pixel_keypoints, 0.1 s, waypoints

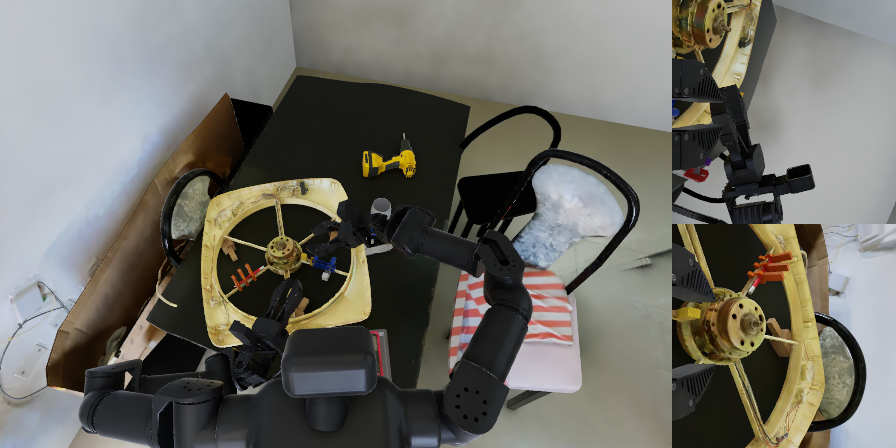R -74 53 1215, -82 20 54, 19 -78 59, 60. L -119 168 1075, 37 -79 50, 86 9 -49, 22. Camera 1185, -2 -57 -82

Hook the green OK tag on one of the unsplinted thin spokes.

R524504477489528483495501479 L438649500463592502452588498
